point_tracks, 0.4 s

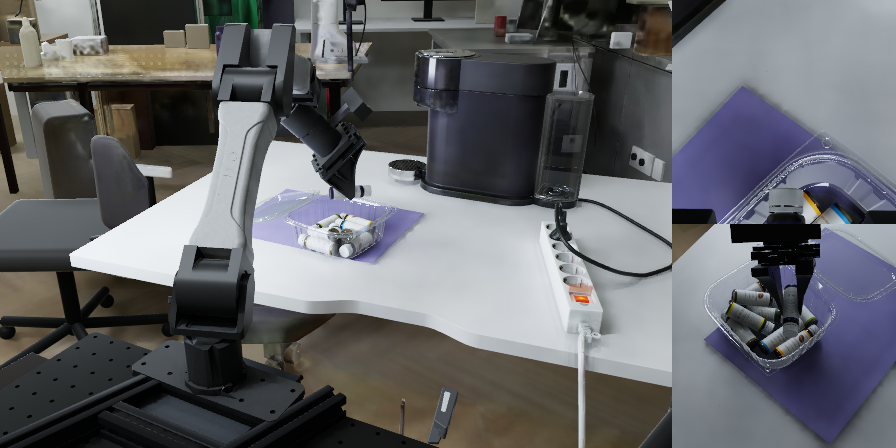R 21 -61 1201, 69 56 46, 20 47 -86, 20. Camera 500, 0 -92 -39
0: (301.3, 152.0, 1.146)
1: (344.9, 186.8, 1.219)
2: (349.4, 195.9, 1.184)

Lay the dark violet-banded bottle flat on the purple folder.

0: (302.2, 149.1, 1.144)
1: (346.3, 185.1, 1.212)
2: (349.6, 191.3, 1.189)
